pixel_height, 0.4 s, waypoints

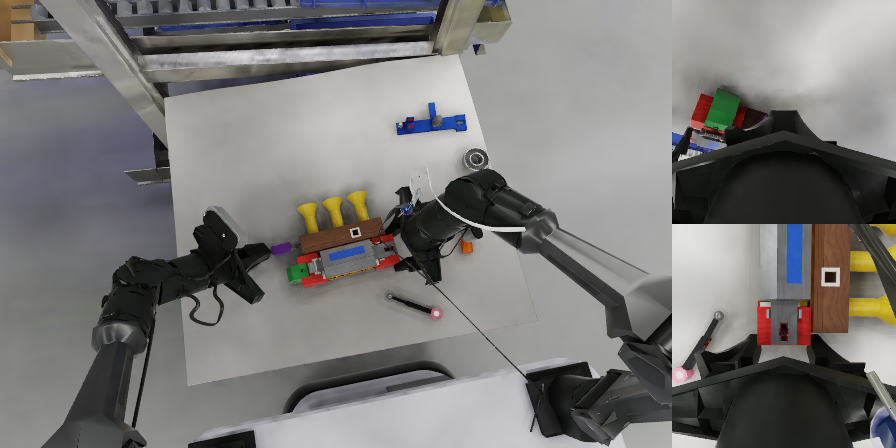R 110 726 161, -34 93 -12, -25 3 97, 50. L -123 716 152, 60 70 38, -67 17 72, 0. Camera 750, 1 96 27, 100 -1 0

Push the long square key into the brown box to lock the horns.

R397249025500500500458 L270249032500499500500
